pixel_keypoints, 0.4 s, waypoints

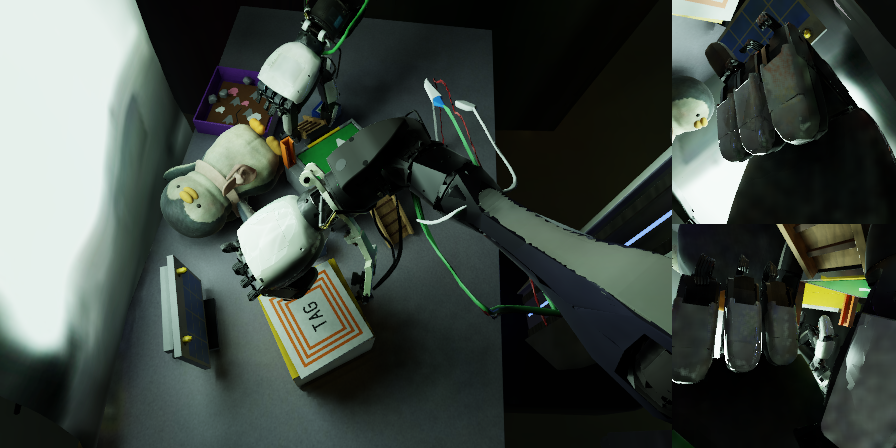R -46 -177 793, 40 83 39, 80 -53 29, 48, tips 40 109 70, 45 35 76, 24 75 5, 38 73 -10, 51 70 -25. L -68 55 599, -28 3 96, -84 49 -26, 49, tips 34 -106 77, 36 -31 80, 22 -73 12, 37 -72 -1, 51 -71 -14. Camera 678, 0 -46 -89

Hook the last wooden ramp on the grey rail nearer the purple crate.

R446267507471364515480356497t500500500 L470568500431576501472541499t500499500i500501500
